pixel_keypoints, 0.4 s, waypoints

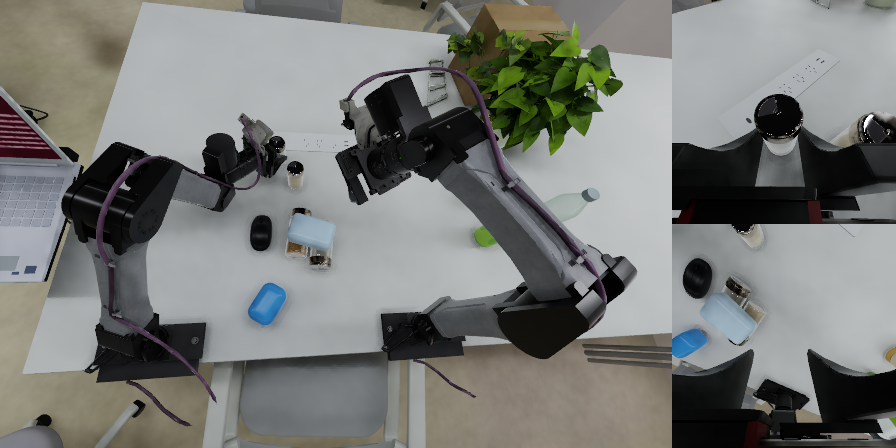R 64 -76 578, -36 0 93, 83 -46 32, 74. L -165 -204 777, 64 -58 51, 73 66 -16, 44. Camera 707, 14 -36 -92

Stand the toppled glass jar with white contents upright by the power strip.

R562434501 L409426504454412501431379508
